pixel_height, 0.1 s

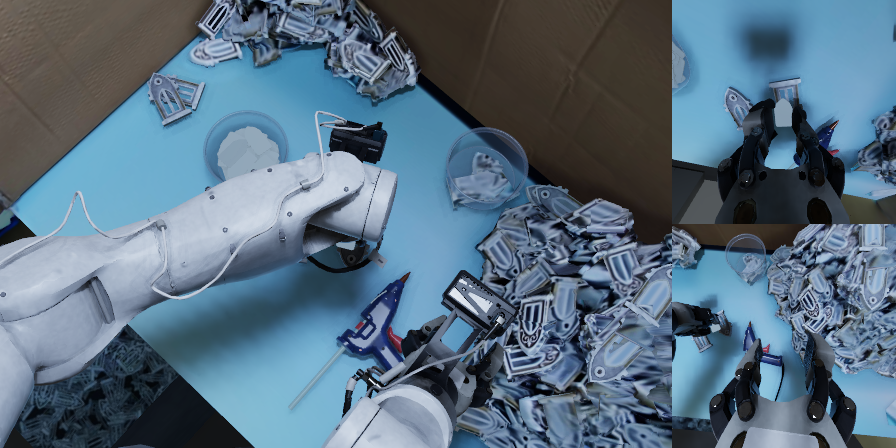R 145 851 133, 44 70 56, 79 0 -61, 59. L 18 980 305, 4 98 17, 96 0 -27, 22. Camera 1022, 0 95 30, 100 0 0

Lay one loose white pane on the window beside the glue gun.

R464340171500500500501 L352231035500499499489
